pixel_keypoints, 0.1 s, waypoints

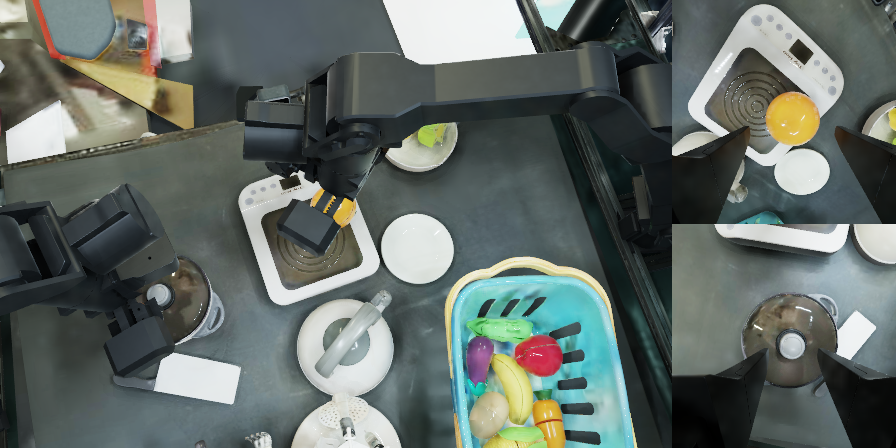R -222 80 676, 19 21 96, 48 83 -28, 44. L 0 -33 725, -9 29 95, 50 -81 30, 78. Camera 781, 1 -31 -95

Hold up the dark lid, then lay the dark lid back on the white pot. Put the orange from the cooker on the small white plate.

R255584510304565509326640508 L509406509519416509479512507
